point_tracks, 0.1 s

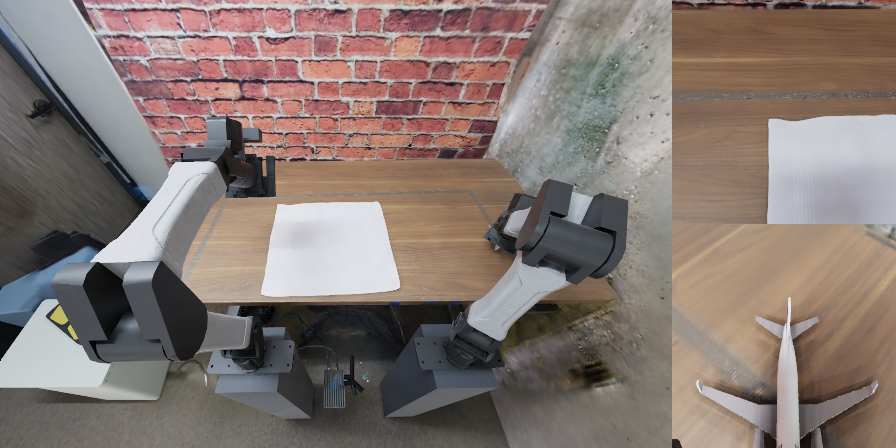R 540 68 766, 57 9 81, 66 54 -53, 40. L -210 -78 635, 1 -10 100, 100 -1 -1, 74. Camera 633, -2 -68 -73
0: (499.0, 243.7, 0.669)
1: (490.1, 239.4, 0.782)
2: (508.6, 250.0, 0.750)
10: (241.1, 194.1, 0.516)
11: (276.5, 195.2, 0.635)
12: (242.4, 195.6, 0.636)

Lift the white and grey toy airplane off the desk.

0: (499.0, 243.7, 0.669)
1: (490.4, 239.8, 0.781)
2: (508.2, 249.9, 0.751)
10: (241.2, 194.1, 0.516)
11: (276.5, 195.3, 0.635)
12: (242.4, 195.7, 0.636)
